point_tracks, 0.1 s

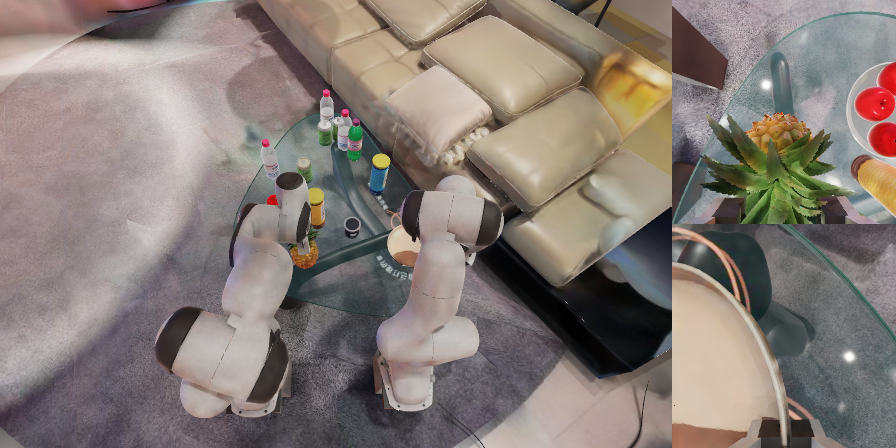R 387 123 1368, -33 33 89, 82 56 10, 5. L -116 28 1129, 1 49 87, -22 -85 48, 35. Camera 1268, 0 -51 -86
0: (453.9, 247.2, 1.261)
1: (432.2, 253.5, 1.367)
2: (437.2, 257.1, 1.369)
10: (296.4, 213.4, 1.025)
11: (298.7, 225.4, 1.143)
12: (301.7, 240.1, 1.116)

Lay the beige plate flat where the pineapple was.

0: (453.3, 247.1, 1.263)
1: (432.2, 253.4, 1.369)
2: (436.2, 256.3, 1.371)
10: (305.7, 211.3, 1.055)
11: (307.5, 225.1, 1.169)
12: (310.0, 236.6, 1.147)
